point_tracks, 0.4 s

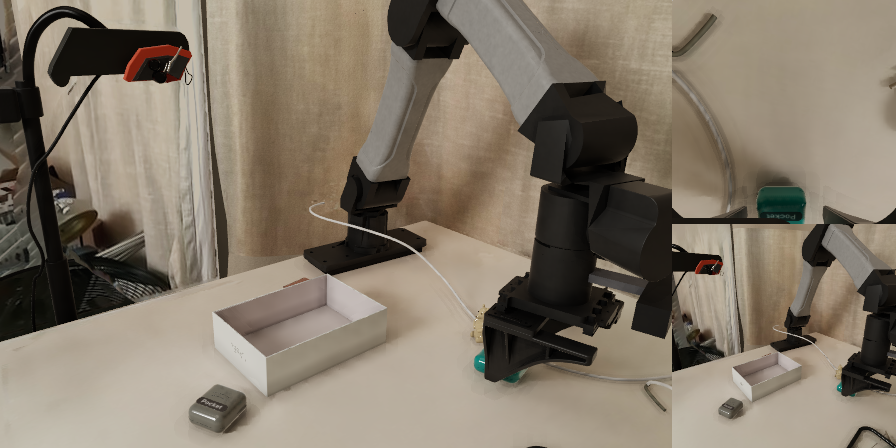R 181 141 595, -1 94 34, -62 26 -74, 65. Camera 363, 1 -94 -35
0: (517.7, 252.5, 0.555)
1: (519.3, 339.4, 0.627)
2: (488.2, 374.3, 0.563)

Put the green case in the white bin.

0: (517.3, 256.9, 0.557)
1: (511.5, 350.3, 0.615)
2: (495.0, 368.7, 0.581)
